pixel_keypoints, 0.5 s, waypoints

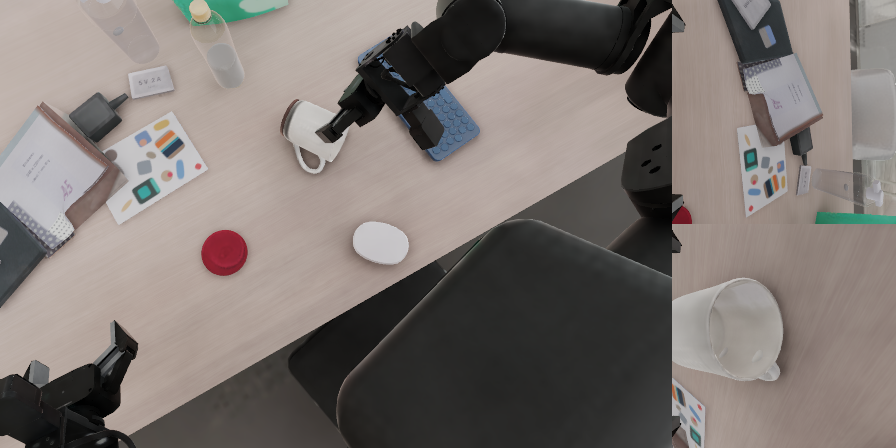R -9 -190 781, -58 17 80, -44 77 -47, 106. L -357 158 608, -38 -61 69, 89 -45 10, 107. Camera 833, 0 -17 -99

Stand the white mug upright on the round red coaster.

R535294500509305503476374499 L244786500289636500201701500
